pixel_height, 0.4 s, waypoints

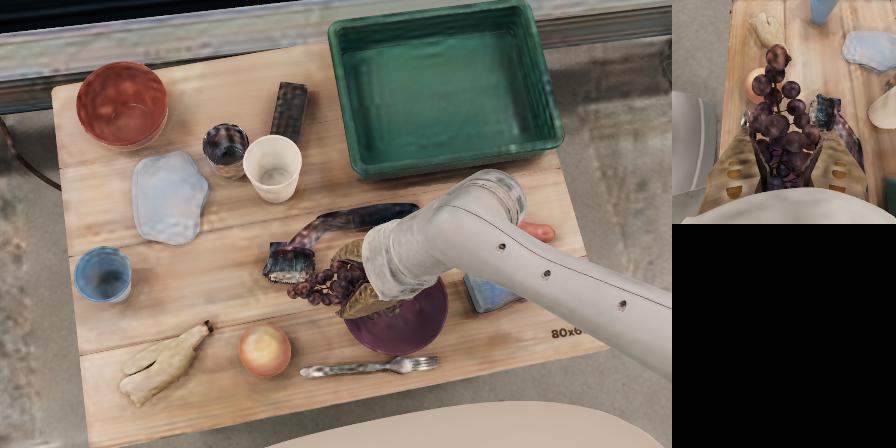R 8 1165 287, -56 82 -8, -17 -2 99, 71. Camera 1332, 0 95 31, 100 0 0

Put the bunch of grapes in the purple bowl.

R357290161499501505460
